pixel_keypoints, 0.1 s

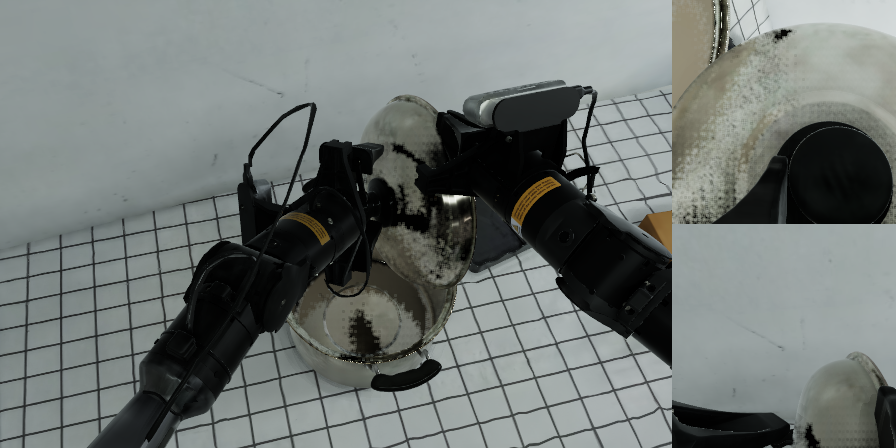R 109 -95 612, -41 -58 71, 91 -23 34, 2. L 34 -36 666, 47 -39 79, -1 -90 -44, 80. Camera 834, 0 -54 -84

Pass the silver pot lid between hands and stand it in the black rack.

R704425491617327493632322490 L465526468525378468526518475
